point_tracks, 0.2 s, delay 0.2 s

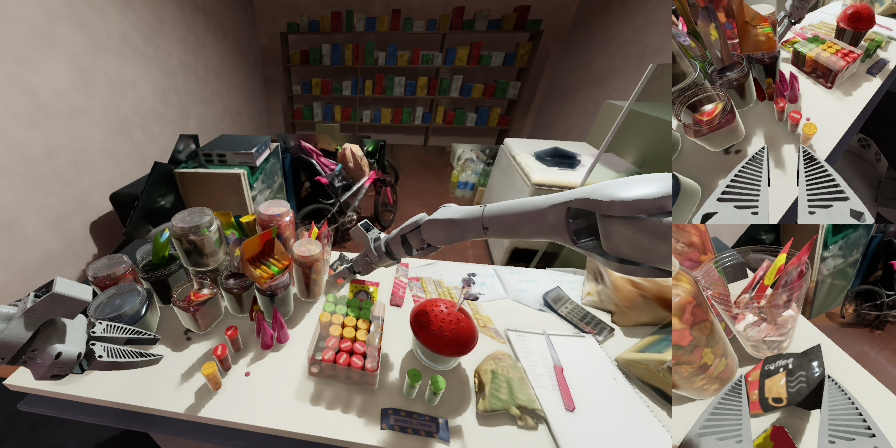R 23 144 867, -50 36 79, 68 -40 61, 99. L -356 242 524, 52 44 73, 59 44 -68, 39. Base. Camera 627, 0 -84 -54
0: (364.9, 259.2, 0.772)
1: (330.1, 278.7, 0.830)
2: (355.1, 260.0, 0.903)
10: (76.1, 341.9, 0.436)
11: (154.0, 361.1, 0.504)
12: (150.0, 338.4, 0.544)
base: (0.000, 0.000, 0.000)

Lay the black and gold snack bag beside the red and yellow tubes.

0: (376.6, 245.8, 0.719)
1: (338.9, 267.1, 0.779)
2: (364.2, 248.6, 0.850)
10: (76.1, 341.9, 0.436)
11: (154.1, 361.5, 0.504)
12: (150.0, 338.0, 0.545)
